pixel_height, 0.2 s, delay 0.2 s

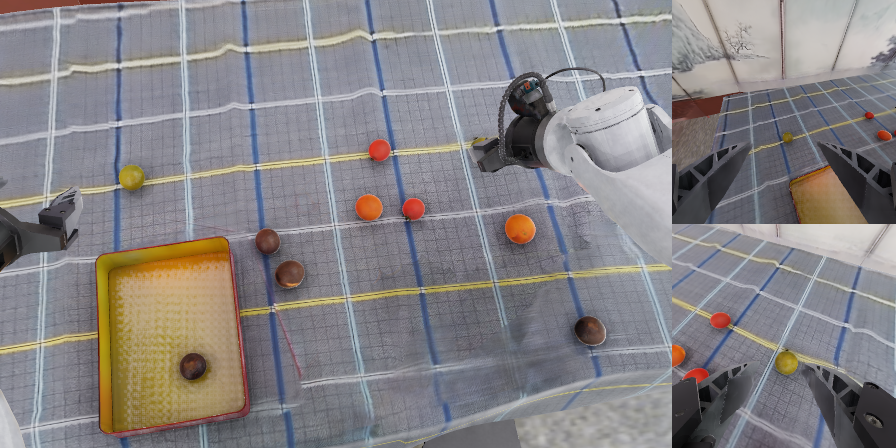R 226 829 488, -30 81 50, 86 0 51, 55. L -332 663 331, 11 59 80, 99 1 -14, 79. Camera 901, 0 92 40, 100 0 0

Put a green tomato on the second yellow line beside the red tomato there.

R499150057499501499501
